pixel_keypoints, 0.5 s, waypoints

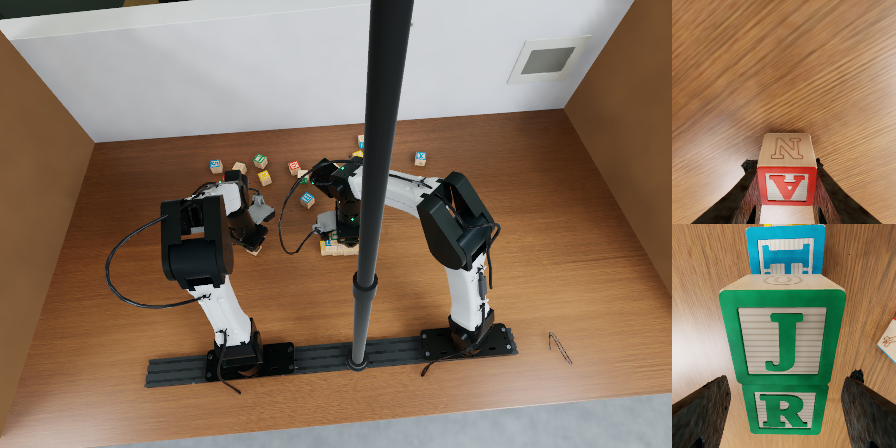R 36 29 947, 3 50 86, -4 -86 50, 56. L -229 59 1008, 3 50 86, 88 39 -26, 29. Camera 920, -2 -51 -86

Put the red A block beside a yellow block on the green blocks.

R524463450521522459520482458 L403474428421513442410503439
